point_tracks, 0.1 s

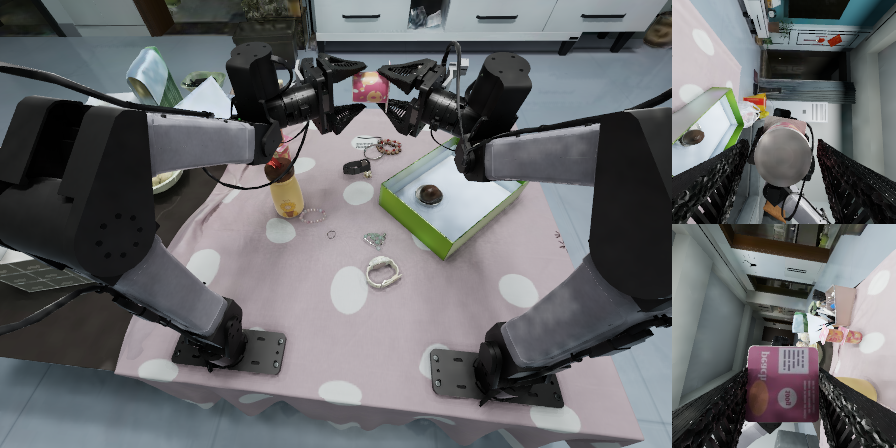R 87 -244 503, -81 -50 31, 7 45 89, 62. L 41 -244 505, 91 -36 21, -4 -58 -81, 73. Camera 551, -5 -57 -82
0: (447.1, 112.5, 0.466)
1: (386.6, 65.6, 0.466)
2: (382.7, 106.3, 0.540)
10: (295.8, 106.1, 0.480)
11: (359.3, 60.7, 0.467)
12: (358.0, 111.8, 0.543)

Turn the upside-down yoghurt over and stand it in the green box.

0: (447.1, 112.5, 0.466)
1: (386.5, 67.0, 0.469)
2: (382.8, 105.2, 0.537)
10: (291.7, 105.9, 0.481)
11: (354.9, 60.4, 0.468)
12: (354.2, 111.8, 0.544)
